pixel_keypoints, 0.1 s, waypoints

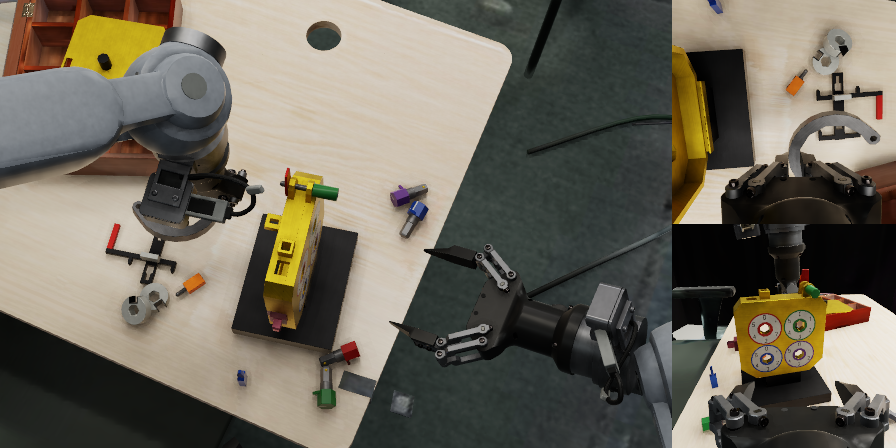R 81 68 946, -84 -24 49, 44 -83 35, 90. L -145 -16 1041, -3 31 95, -97 -25 5, 13. Camera 1015, 0 -39 -92

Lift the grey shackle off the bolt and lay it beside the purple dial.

R678645499553659500596530499 L376366489386431490402434489
